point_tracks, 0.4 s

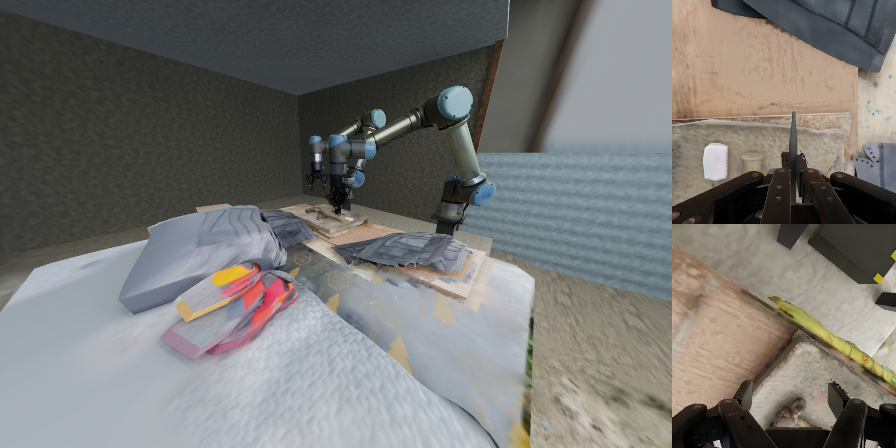R -115 -219 1231, 5 99 10, 98 -2 -22, 75. L 8 -61 902, -1 94 35, -74 23 -63, 8. Camera 358, 1 -94 -35
0: (316.9, 170.7, 1.219)
1: (311.0, 190.3, 1.241)
2: (325.1, 189.3, 1.220)
10: (337.8, 185.3, 0.860)
11: (335.4, 211.7, 0.893)
12: (339.8, 210.5, 0.911)

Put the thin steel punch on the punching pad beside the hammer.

0: (314.9, 171.7, 1.281)
1: (311.0, 189.8, 1.259)
2: (325.1, 188.1, 1.280)
10: (332.0, 195.3, 0.898)
11: (330.4, 220.0, 0.934)
12: (333.6, 219.2, 0.946)
